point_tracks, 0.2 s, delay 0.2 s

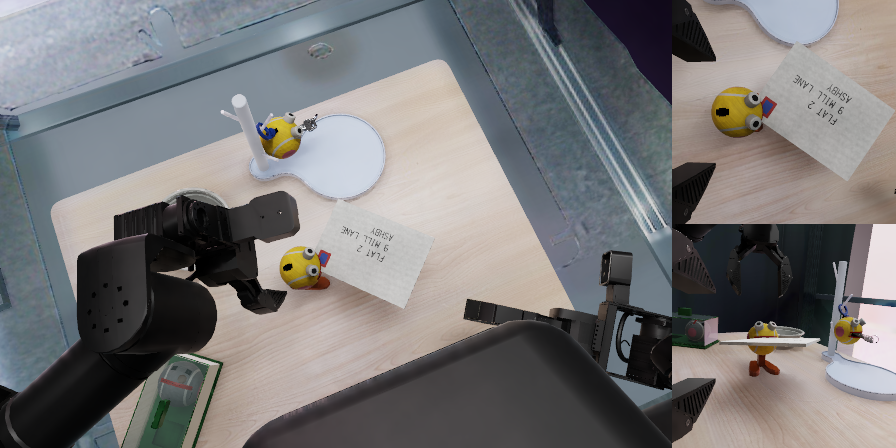R 194 128 762, -95 -17 26, 23 20 95, 80. L -90 57 752, 30 18 94, 17 96 -24, 92. Camera 904, 0 -25 -97
0: (550.1, 327.1, 0.731)
1: (465.7, 307.9, 0.715)
2: (464.8, 310.9, 0.810)
10: (235.9, 252.4, 0.639)
11: (280.7, 299.8, 0.738)
12: (269.8, 226.3, 0.765)

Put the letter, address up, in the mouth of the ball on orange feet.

0: (561.3, 330.1, 0.725)
1: (476.3, 310.7, 0.709)
2: (474.5, 313.5, 0.805)
10: (236.0, 252.2, 0.639)
11: (280.9, 299.5, 0.739)
12: (269.9, 226.1, 0.765)
